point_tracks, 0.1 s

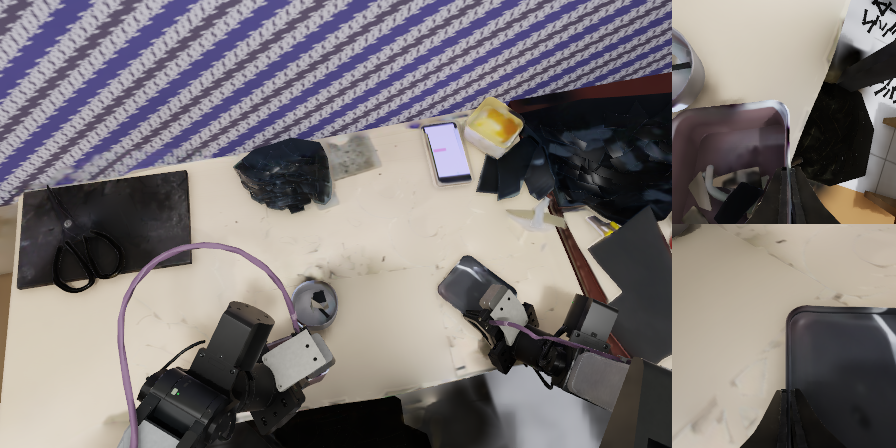R 227 156 863, -64 -27 72, 64 -70 31, 2. L -51 225 732, 51 21 83, 51 70 -50, 1. Camera 875, 0 -40 -92
0: (538.4, 349.6, 0.777)
1: (468.3, 322.6, 0.860)
2: (475.6, 312.7, 0.866)
10: (244.0, 387.4, 0.633)
11: (303.7, 389.6, 0.727)
12: (296.4, 376.7, 0.738)

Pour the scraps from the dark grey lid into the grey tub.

0: (538.4, 349.6, 0.777)
1: (469.6, 322.4, 0.863)
2: (476.4, 313.4, 0.869)
10: (246.0, 379.7, 0.624)
11: (307.4, 376.4, 0.720)
12: (300.5, 364.1, 0.729)
